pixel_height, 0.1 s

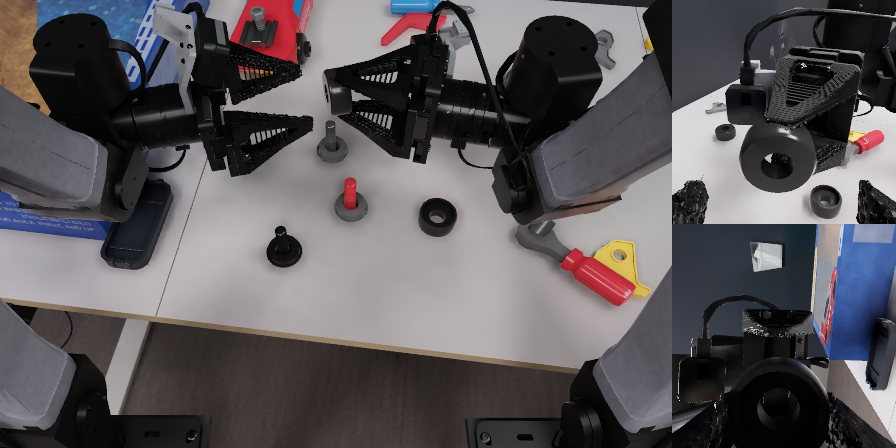R 7 383 391, -97 0 22, 0 100 1, 44. L -44 379 383, 98 0 20, 20 0 -98, 72. Camera 555, -1 85 53, 100 1 0

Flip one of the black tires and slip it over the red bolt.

R347092175500501500456 L294098177501500500501
